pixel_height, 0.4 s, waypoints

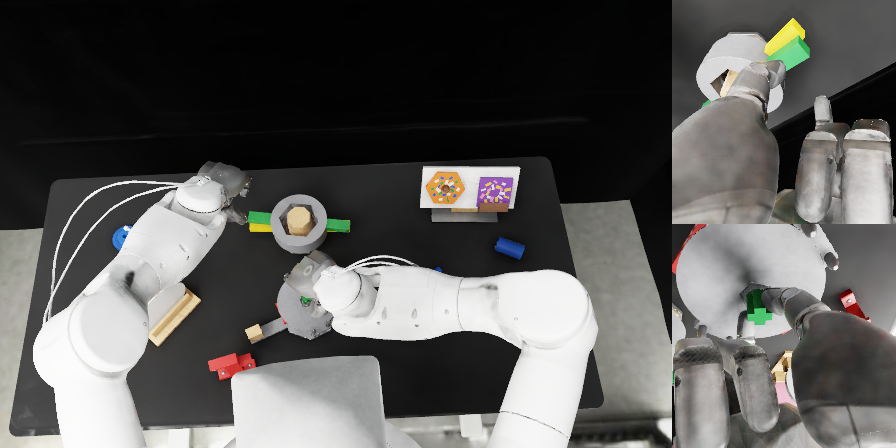R -76 1142 351, -1 100 2, 43 2 -90, 14, tips -51 -81 194, -48 -103 194, -30 -76 98, -10 -80 91, 9 -86 81. L -217 1108 544, 1 100 4, -4 -4 100, 40, tips -49 71 195, -47 121 195, -25 80 97, -5 82 92, 13 87 82. Camera 1240, -1 91 41, 100 2 0

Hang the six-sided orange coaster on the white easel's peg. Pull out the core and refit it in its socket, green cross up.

R307299097500500500521t495510504i497493503m500500500 L241205133500500500502t500500500i500500500
